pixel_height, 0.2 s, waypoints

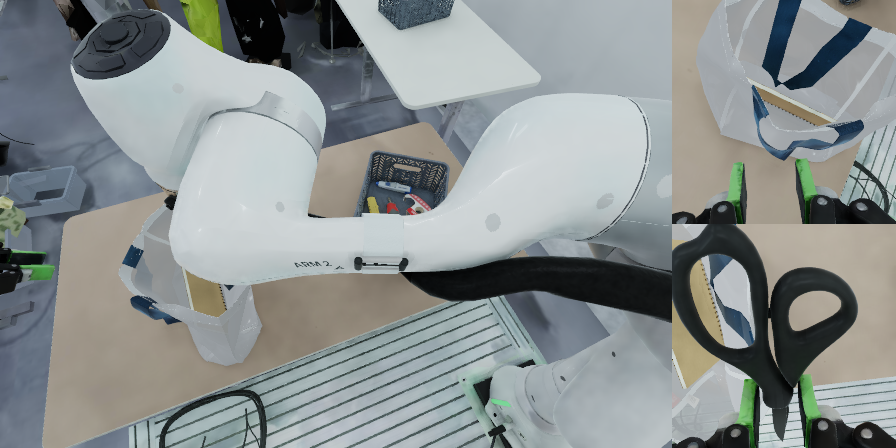R -167 452 254, -8 98 17, 96 3 28, 24. L -455 435 187, 47 81 36, 77 -17 -62, 33. Camera 774, -1 86 51, 100 1 0

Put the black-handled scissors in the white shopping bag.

R209245316501500500476 L039265340500500500501
